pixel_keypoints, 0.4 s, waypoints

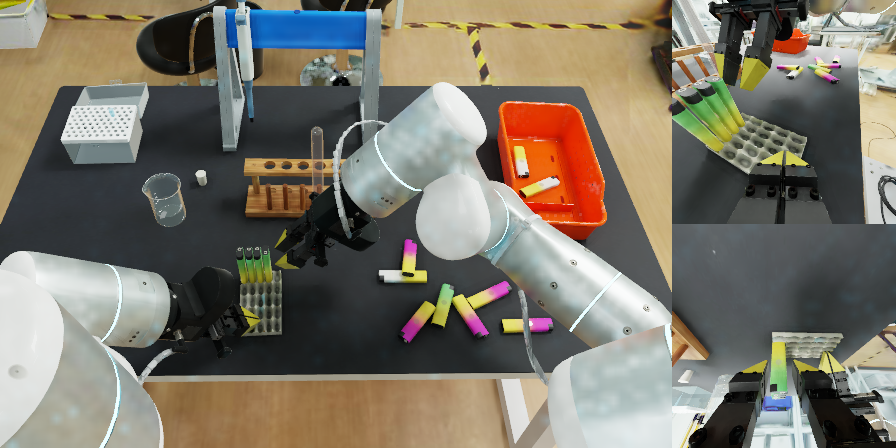R -84 51 978, -66 51 56, 7 78 -62, 30. L -135 156 953, 62 20 76, 44 71 -55, 0. Camera 859, 1 -63 -78

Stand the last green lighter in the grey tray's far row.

R504467471454503478455549469 L354637500418654500413639500
